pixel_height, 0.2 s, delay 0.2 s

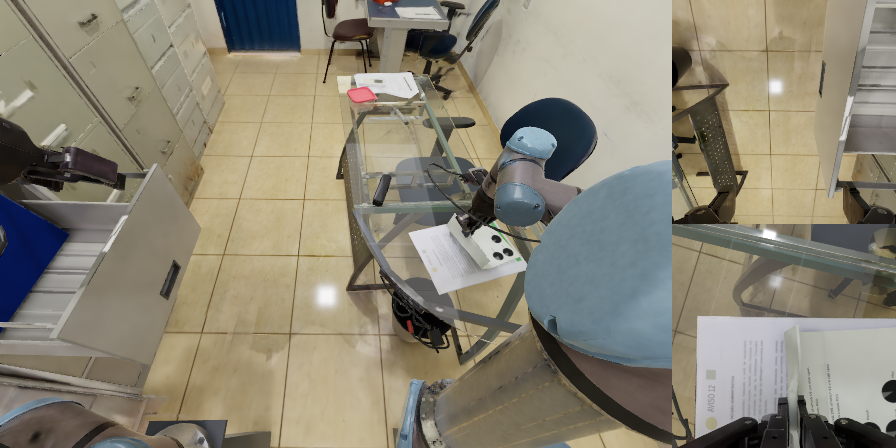R 379 638 435, 0 100 1, 96 -1 27, 9. L -366 302 291, 1 88 47, -100 1 0, 88. Camera 732, 1 81 58, 100 -1 0

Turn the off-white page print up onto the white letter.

R456238075500500500491
